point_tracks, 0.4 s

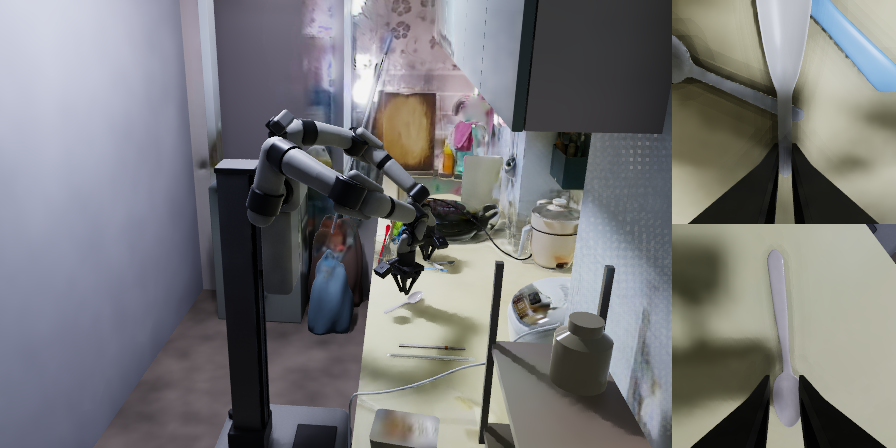R 209 202 1866, 0 94 35, -57 -29 77, 20. L 326 121 2203, 0 94 35, -92 14 -36, 9. Base. Camera 882, 0 -94 -34
0: (406.1, 254.0, 1.825)
1: (408.9, 292.6, 1.851)
2: (400.3, 287.7, 1.882)
10: (428.1, 226.5, 2.161)
11: (423.0, 258.2, 2.198)
12: (430.0, 257.0, 2.208)
base: (0.000, 0.000, 0.000)

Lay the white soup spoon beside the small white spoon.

0: (406.1, 254.0, 1.825)
1: (409.0, 292.7, 1.850)
2: (400.1, 287.7, 1.882)
10: (428.8, 225.4, 2.160)
11: (424.8, 257.0, 2.199)
12: (429.6, 256.1, 2.206)
